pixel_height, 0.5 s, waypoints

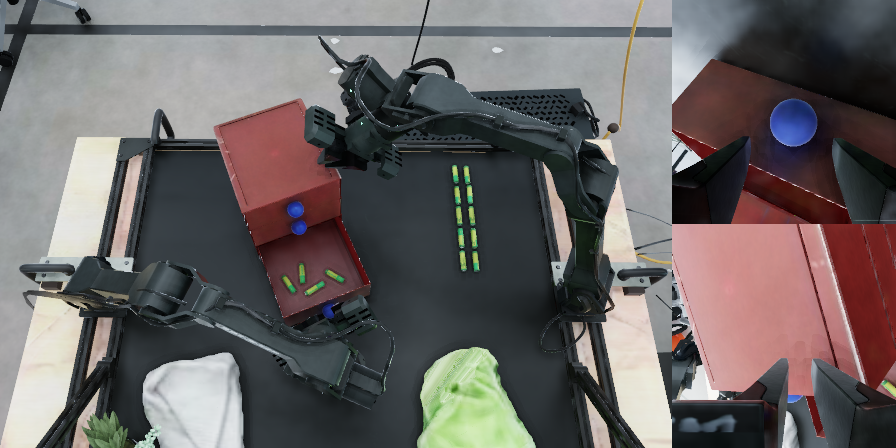R -23 792 486, -65 76 1, 76 65 -1, 13. L -24 976 269, 7 73 68, -86 39 -33, 46. Camera 1037, -1 91 42, 100 1 0

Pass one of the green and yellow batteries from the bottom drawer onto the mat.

R345170234500500501509 L327306091476515507495
